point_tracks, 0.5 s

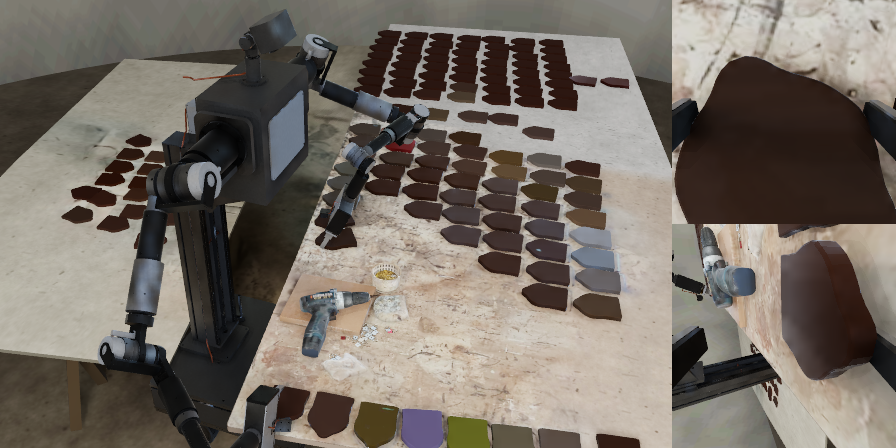R -129 407 1543, 23 -12 97, -11 98 15, 79. L -32 39 2160, -42 71 57, 16 -56 81, 82. Camera 1267, 0 -83 -56
0: (259.8, 428.6, 1.427)
1: (280.3, 385.8, 1.536)
2: (275.8, 427.5, 1.550)
10: (342.4, 208.7, 2.091)
11: (328.6, 227.2, 2.201)
12: (322.9, 245.9, 2.118)

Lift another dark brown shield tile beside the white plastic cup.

0: (257.9, 432.9, 1.419)
1: (278.7, 388.8, 1.527)
2: (274.1, 432.2, 1.542)
10: (342.4, 207.5, 2.089)
11: (327.8, 229.0, 2.185)
12: (323.9, 241.6, 2.129)
